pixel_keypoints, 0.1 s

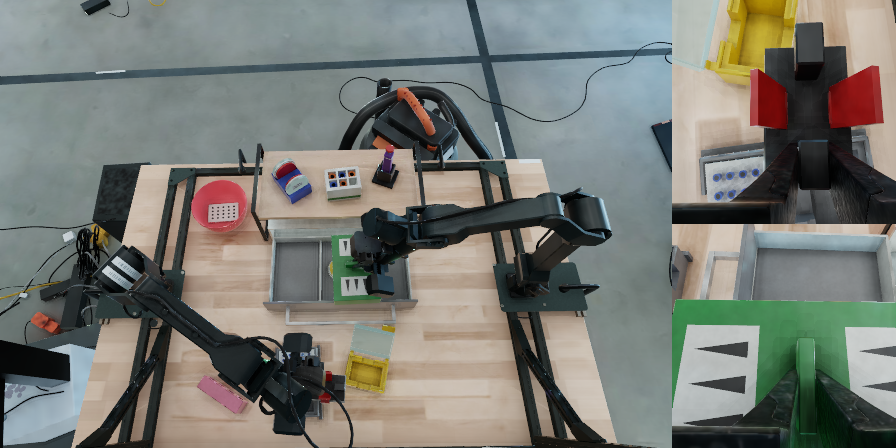R 49 92 921, -59 38 72, -4 -90 44, 8. L -52 343 852, 49 41 77, -6 90 -44, 14. Camera 1029, -3 -43 -90

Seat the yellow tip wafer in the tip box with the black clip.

R557533500521566502521553498 L459716510490736511491721503
